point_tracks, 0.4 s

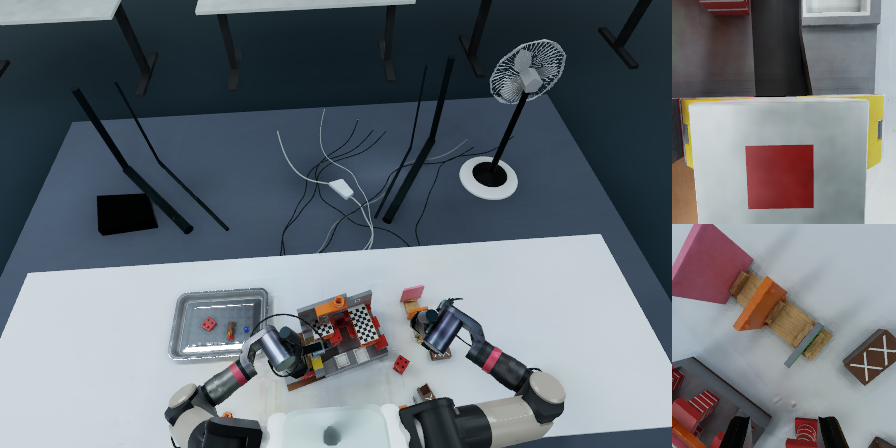R 289 343 1290, -1 27 96, 76 62 -16, 40. L -116 469 1345, 25 47 84, 33 78 -54, 16. Camera 1426, -2 -57 -82
0: (433.7, 328.6, 1.175)
1: (417.2, 322.9, 1.295)
2: (431.9, 335.1, 1.286)
10: (289.5, 355.0, 1.244)
11: (303.5, 367.0, 1.336)
12: (300.5, 356.8, 1.355)

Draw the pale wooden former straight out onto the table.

0: (433.7, 328.7, 1.175)
1: (417.3, 323.0, 1.295)
2: (431.8, 335.1, 1.286)
10: (287.9, 355.4, 1.244)
11: (301.8, 366.7, 1.337)
12: (299.1, 357.7, 1.353)
